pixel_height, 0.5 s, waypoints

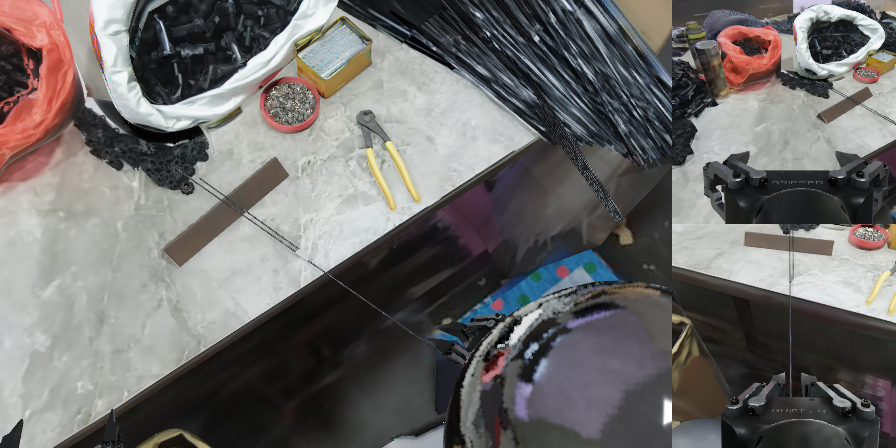R 138 1114 313, -55 74 38, 57 1 82, 19. L -309 970 178, -10 57 82, 99 1 11, 102. Camera 1154, 0 92 39, 100 0 0

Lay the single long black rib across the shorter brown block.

R441333061500499500501
